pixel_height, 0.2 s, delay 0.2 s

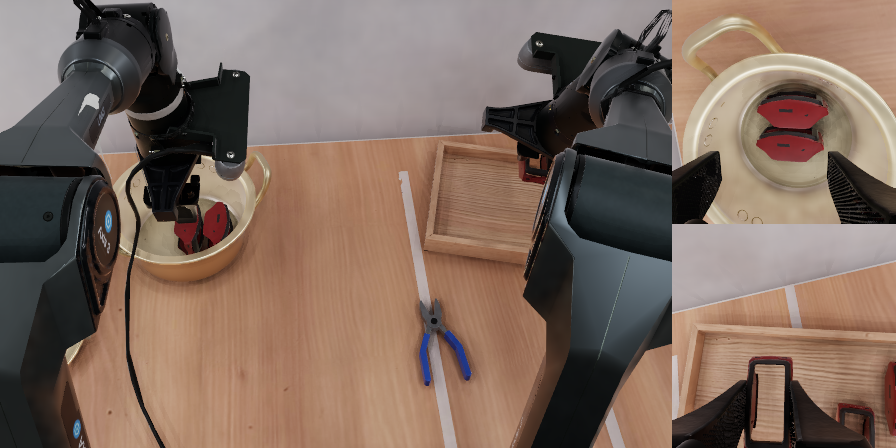R 229 620 583, -7 89 46, 98 13 -11, 29. L -160 619 529, 5 99 12, 4 12 -99, 71. Camera 713, 0 79 61, 100 0 0

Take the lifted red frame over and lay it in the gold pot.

R503159107505492528493 L238171130505504477511
